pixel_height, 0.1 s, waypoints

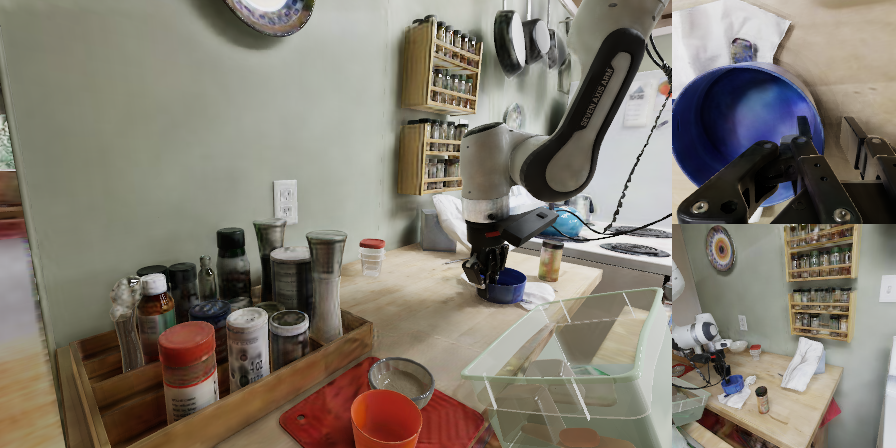R 334 276 674, 17 98 12, -81 21 -55, 29. Camera 310, 0 19 98, 100 -1 0

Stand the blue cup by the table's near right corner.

R488291028500499502501
